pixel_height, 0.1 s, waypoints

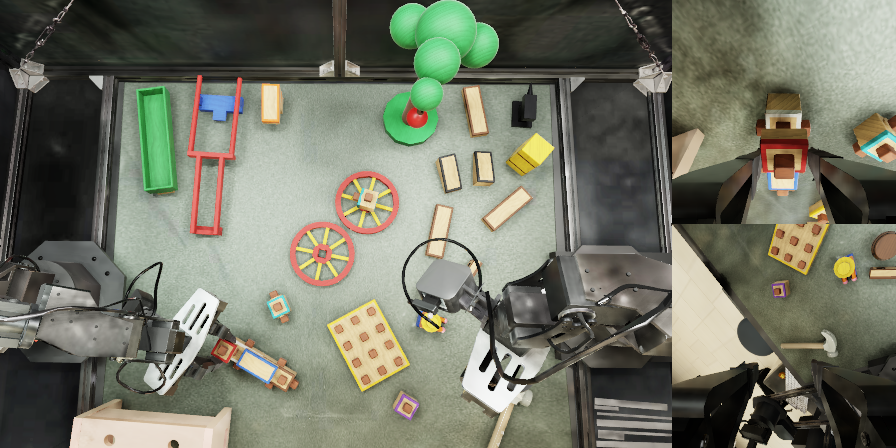R 178 587 -94, -6 90 -43, 60 38 71, 43. L -185 784 -90, 30 94 -17, 48 1 87, 30. Camera 861, 0 99 15, 100 0 0

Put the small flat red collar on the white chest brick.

R487374274500500500501 L225351068500500500470
